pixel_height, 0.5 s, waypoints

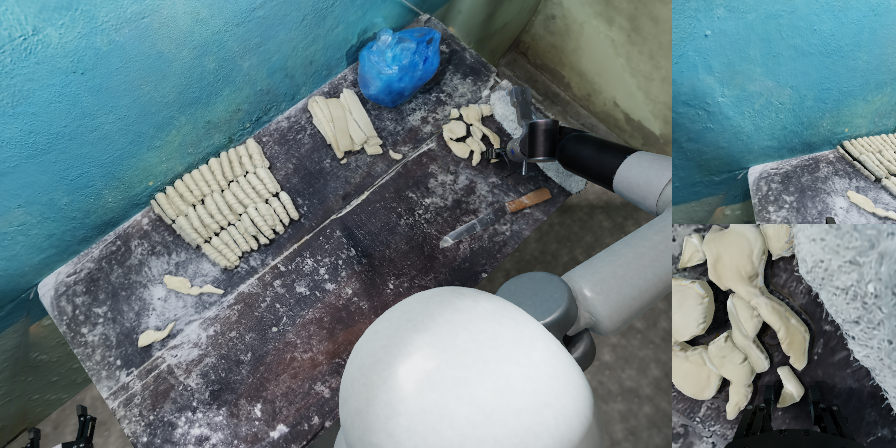R 430 997 585, 1 91 41, 100 0 -3, 34. L -453 772 -50, -43 28 86, 89 0 45, 69. Camera 1021, 0 93 37, 100 0 0

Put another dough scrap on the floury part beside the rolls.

R496157016500500500501 L059425249
